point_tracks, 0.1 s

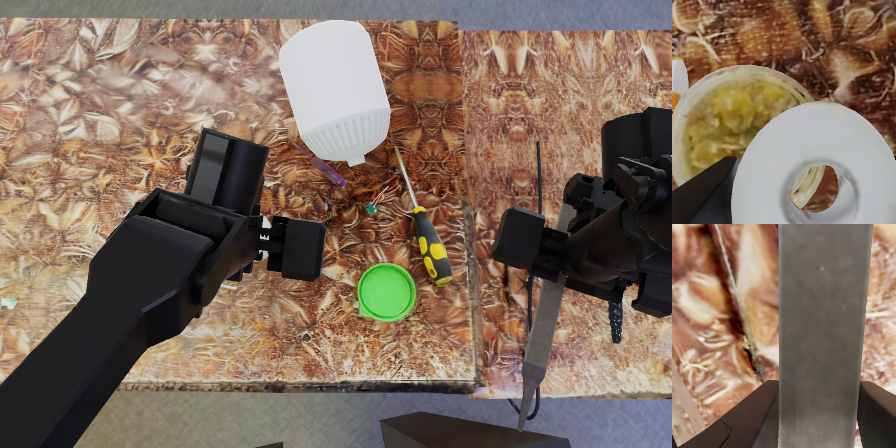R 265 64 586, 0 34 94, 94 33 -12, 21. L -101 12 582, 6 -8 99, 99 13 -5, 46. Camera 636, 0 -33 -94
0: (609.0, 247.7, 0.473)
1: (539.6, 271.3, 0.588)
2: (573.1, 283.0, 0.583)
10: (221.7, 247.2, 0.463)
11: (278.6, 237.9, 0.580)
12: (224.2, 230.4, 0.584)

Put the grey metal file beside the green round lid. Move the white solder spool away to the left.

0: (558.1, 262.4, 0.466)
1: (506.2, 284.2, 0.581)
2: (520.8, 294.2, 0.577)
10: (150.4, 247.6, 0.463)
11: (218.3, 238.1, 0.581)
12: (171.0, 231.2, 0.584)
